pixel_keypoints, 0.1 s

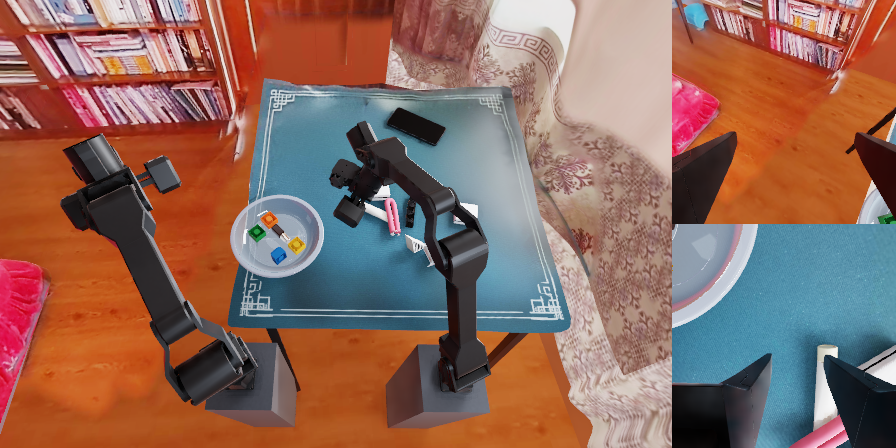R 46 -53 1008, -25 35 90, 48 -77 43, 39. L -404 -71 770, -44 -23 87, 84 -46 30, 86. Camera 920, 1 -50 -87

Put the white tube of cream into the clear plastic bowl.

R552431511530480509540450512 L289460500
